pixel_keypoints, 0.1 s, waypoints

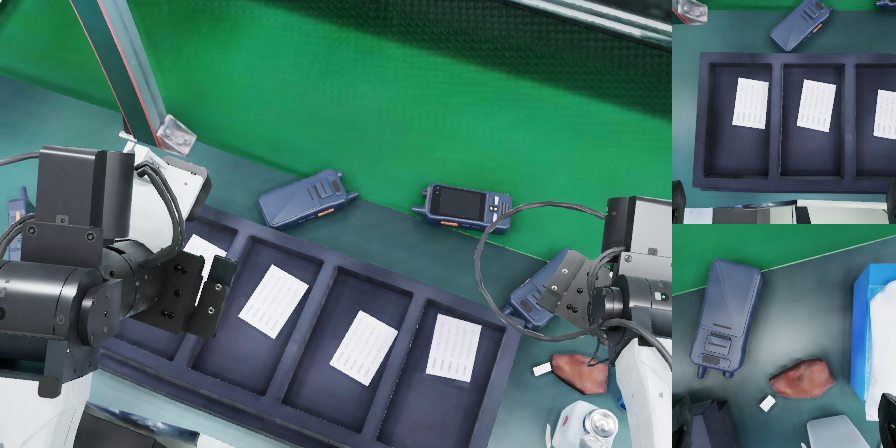R 296 96 828, 24 11 96, 82 51 -26, 92. L -149 37 692, 15 -6 99, 94 31 -13, 98. Camera 949, 0 -41 -91

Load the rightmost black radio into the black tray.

R746564580713526567786619564
